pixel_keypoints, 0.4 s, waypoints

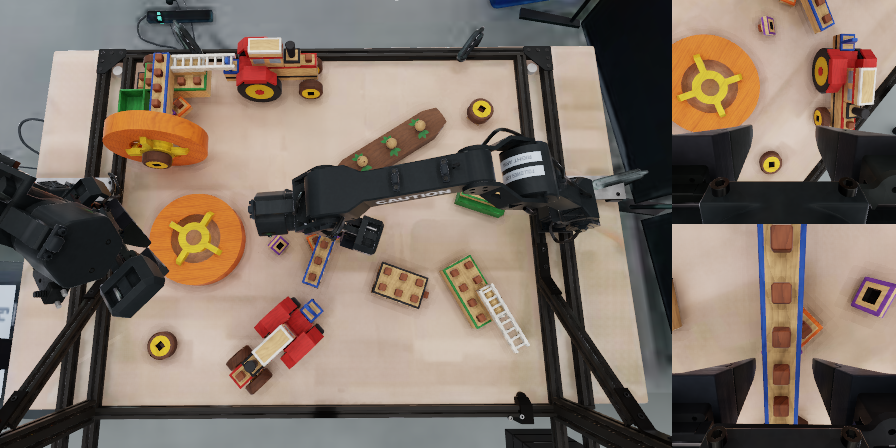R -14 12 756, 0 19 98, -94 -32 7, 50. L -246 42 528, 29 30 91, 63 65 -42, 51. Camera 805, 0 -20 -98

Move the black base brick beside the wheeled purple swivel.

R529458336542498365500476361 L237508500330577498305519502
